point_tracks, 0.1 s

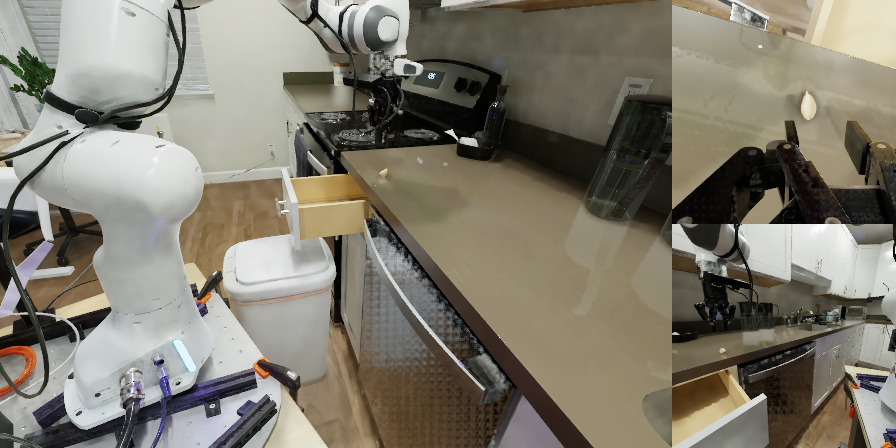R 134 -234 918, 0 88 48, -48 -42 77, 40. Camera 352, 0 -87 -49
0: (386.2, 95.8, 0.861)
1: (389.6, 143.5, 0.895)
2: (377.1, 138.8, 0.941)

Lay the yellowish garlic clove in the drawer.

0: (386.2, 98.5, 0.863)
1: (389.4, 145.9, 0.898)
2: (377.0, 141.0, 0.944)
